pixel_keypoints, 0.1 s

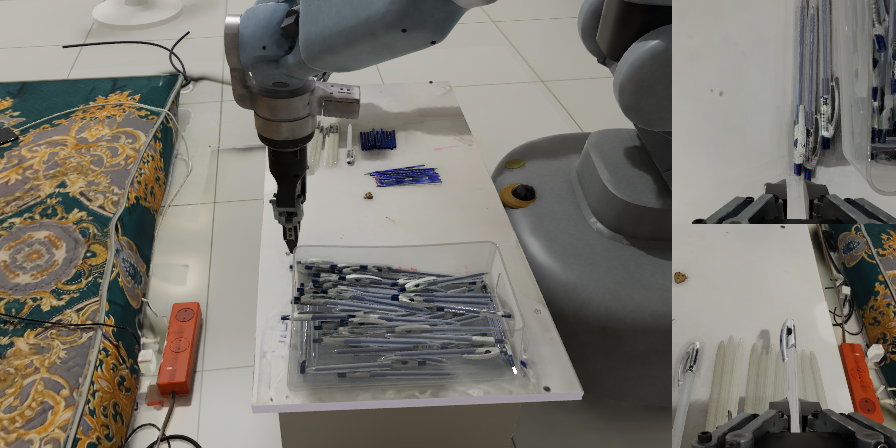R -57 -191 1126, -14 99 -8, -99 -15 -8, 8. L -59 28 875, 0 78 63, -5 63 -77, 13. Camera 609, -1 -78 -63

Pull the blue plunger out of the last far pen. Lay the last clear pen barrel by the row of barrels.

R478255507475352507463349508 L454436508458551509459531505
